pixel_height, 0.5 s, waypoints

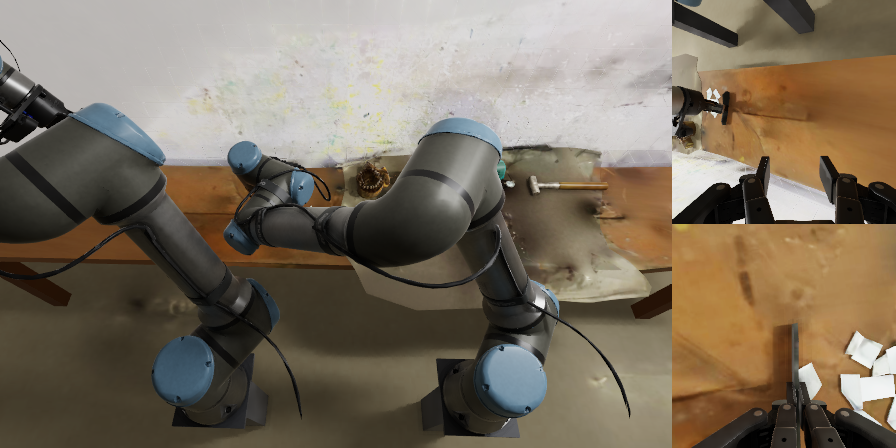R -168 935 606, 15 98 15, 97 -12 -20, 6. L -579 688 641, 50 86 -8, -87 50 -3, 51. Camera 953, -1 85 53, 100 1 0

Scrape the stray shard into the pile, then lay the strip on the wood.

R288216018500499500500 L101150264500500500499
